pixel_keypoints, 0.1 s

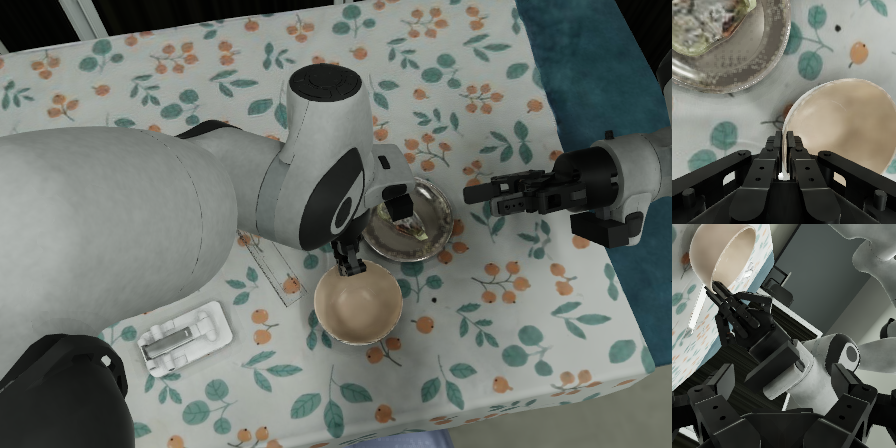R 176 -28 752, -98 20 -9, 13 19 -97, 85. L 13 53 860, 7 58 81, 29 77 -57, 4. Camera 866, 0 -41 -91

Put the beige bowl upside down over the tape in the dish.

R738437500629456503662477497 L505475477512564481508547478
